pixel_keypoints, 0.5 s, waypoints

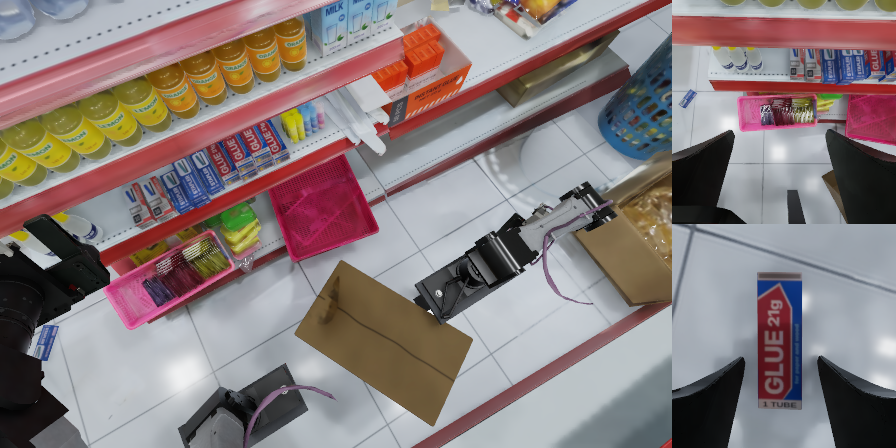R 611 47 1174, 47 -24 85, 74 63 -23, 69. L -356 55 429, -43 -50 75, 86 -47 18, 87. Camera 1154, 0 -34 -94

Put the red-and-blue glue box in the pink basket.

R673537507662508508686535506 L197671500262534499177597499
